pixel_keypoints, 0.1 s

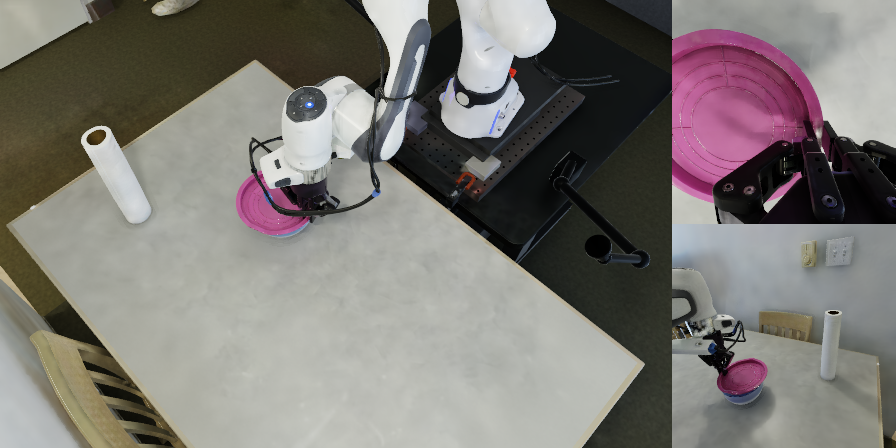R -55 -21 1290, -1 52 85, 88 40 -24, 12. Camera 1189, 0 -52 -86

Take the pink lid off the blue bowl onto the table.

R476430468474477470482483472
